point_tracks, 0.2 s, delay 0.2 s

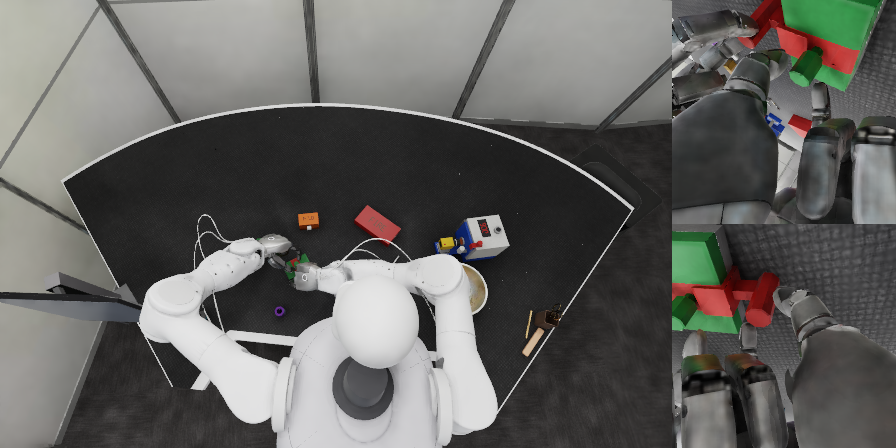R -112 206 1265, -10 9 99, 95 31 7, 32, tips -53 -76 197, -49 -116 196, -28 -79 95, -8 -80 88, 11 -86 81. L -147 144 1278, 44 62 66, 33 -79 52, 32, tips -50 78 191, -49 120 192, -26 85 90, -5 87 85, 13 92 75. Camera 1293, 0 -40 -92
0: (305.4, 283.8, 1.146)
1: (297.9, 279.2, 1.263)
2: (311.8, 283.5, 1.267)
3: (-0.053, -0.076, 0.197)
4: (-0.049, -0.116, 0.196)
5: (-0.028, -0.079, 0.095)
6: (-0.008, -0.080, 0.088)
7: (0.011, -0.086, 0.081)
10: (277.6, 244.6, 1.199)
11: (298.4, 257.7, 1.291)
12: (292.8, 269.8, 1.264)
13: (-0.050, 0.078, 0.191)
14: (-0.049, 0.120, 0.192)
15: (-0.026, 0.085, 0.090)
16: (-0.005, 0.087, 0.085)
17: (0.013, 0.092, 0.075)

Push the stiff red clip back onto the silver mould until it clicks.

0: (305.6, 284.2, 1.121)
1: (297.7, 279.3, 1.238)
2: (312.4, 283.9, 1.242)
10: (273.3, 240.1, 1.182)
11: (294.8, 253.4, 1.275)
12: (288.7, 266.1, 1.247)
